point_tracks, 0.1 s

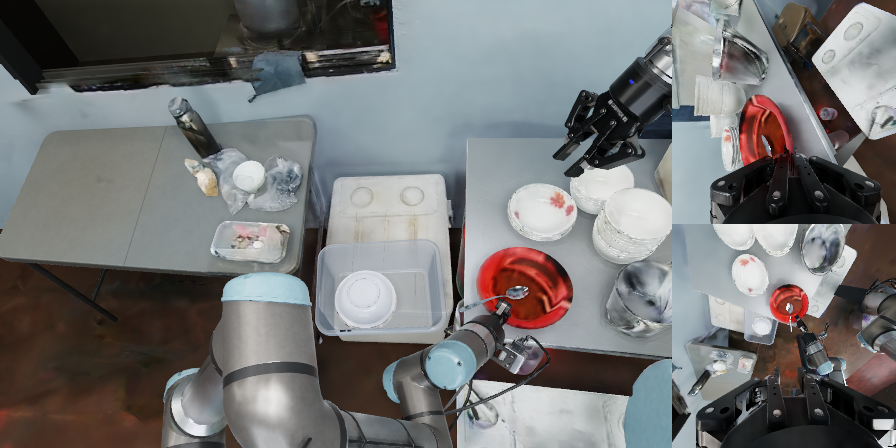R 364 -97 722, -38 60 71, 22 80 -56, 32. L 375 206 1031, 60 -12 79, -31 88 37, 4. Camera 1072, -16 -54 -83
0: (632.9, 101.8, 0.637)
1: (560.6, 150.2, 0.737)
2: (577.2, 174.3, 0.707)
10: (485.7, 333.0, 0.936)
11: (501.5, 320.8, 1.036)
12: (506.3, 312.2, 1.027)

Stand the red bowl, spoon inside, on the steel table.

0: (633.0, 101.8, 0.637)
1: (560.7, 150.1, 0.736)
2: (577.2, 174.2, 0.708)
10: (485.6, 334.4, 0.941)
11: (501.5, 321.6, 1.040)
12: (505.5, 314.4, 1.033)
